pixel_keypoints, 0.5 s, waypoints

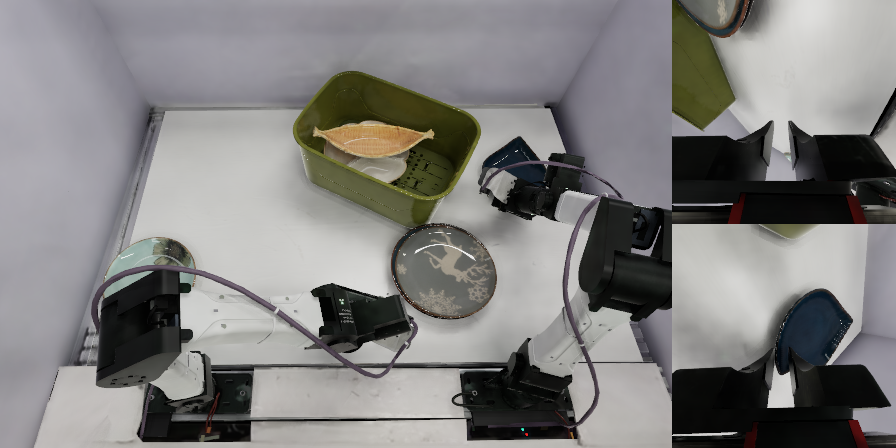R 422 -60 982, -26 -19 95, 35 -93 -9, 22. L 9 146 802, 15 -5 99, -25 97 9, 24. Camera 854, 0 -49 -87

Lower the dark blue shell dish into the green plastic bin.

R711474499673467498676456499 L457643508458630508456593506
